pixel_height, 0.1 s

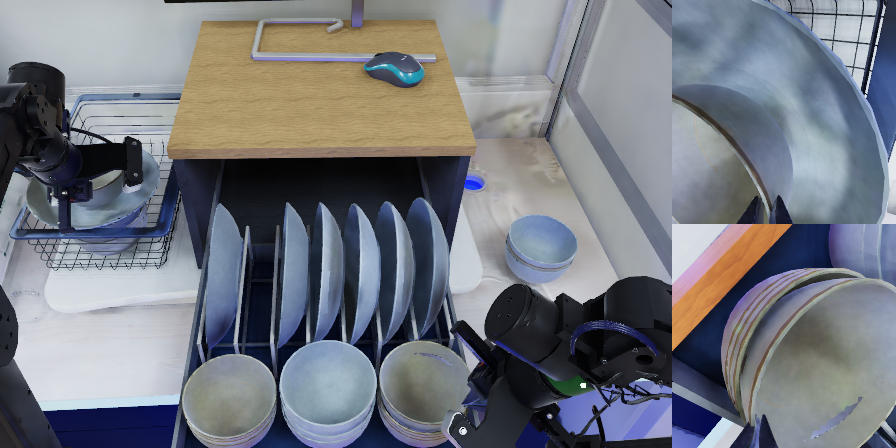R 162 623 348, -41 88 24, -68 -47 57, 2. L -359 569 647, -6 87 49, 12 50 -86, 8. Camera 741, 1 70 71, 100 -1 0

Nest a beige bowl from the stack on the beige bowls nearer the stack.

R469401115499500500520 L083188172501500500499
